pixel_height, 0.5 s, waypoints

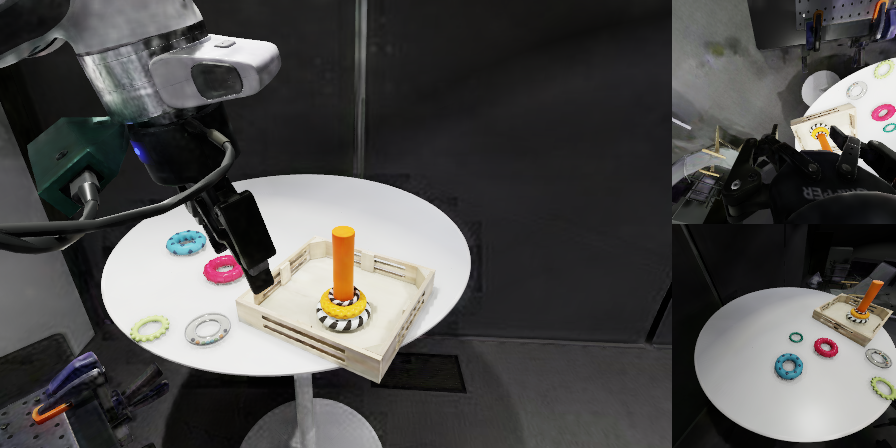R -95 226 326, 19 98 9, -59 4 80, 88. Camera 528, 0 48 88, 100 1 0

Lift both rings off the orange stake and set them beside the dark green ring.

R298270274492519515500
